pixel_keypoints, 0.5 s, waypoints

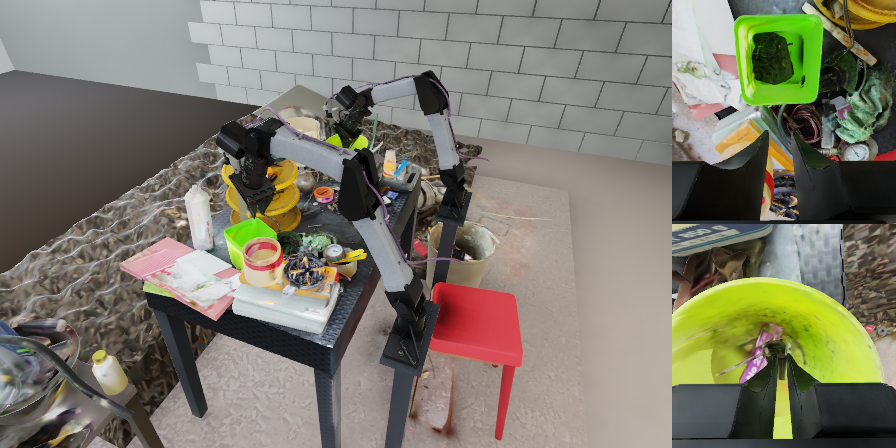R 37 -306 1623, -44 53 73, 53 -50 68, 9. L -210 -33 1060, -28 53 80, 76 -39 52, 22. Camera 807, -1 -81 -58

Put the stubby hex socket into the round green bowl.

R523355499506390497512385502 L427440500427478498415485502
